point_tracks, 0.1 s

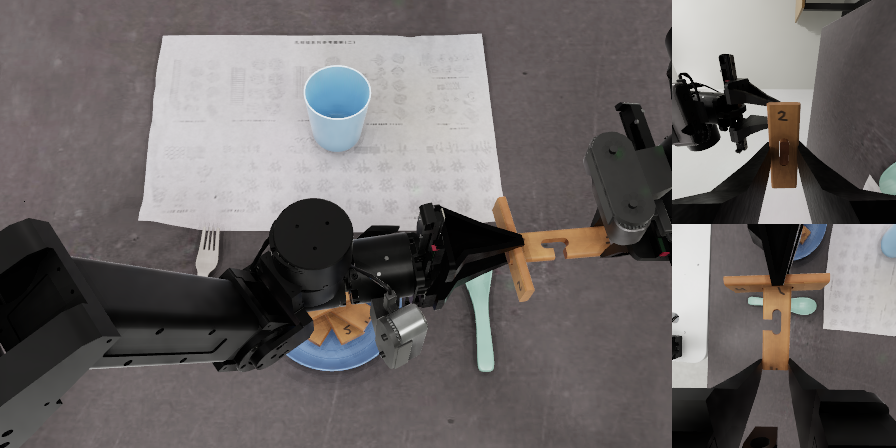R 242 11 616, -22 46 86, -10 -89 45, 27. L 150 21 620, 99 -14 8, 0 46 89, 27. Camera 712, 1 -45 -89
0: (698.3, 164.5, 0.512)
1: (615.7, 260.8, 0.605)
2: (601.3, 213.6, 0.626)
10: (371.5, 267.6, 0.611)
11: (497.7, 258.8, 0.641)
12: (509.0, 236.4, 0.599)

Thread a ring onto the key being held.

0: (698.8, 165.6, 0.513)
1: (613.2, 248.4, 0.611)
2: (607.0, 228.3, 0.620)
10: (374.1, 259.9, 0.615)
11: (504.5, 254.6, 0.629)
12: (509.6, 245.0, 0.612)
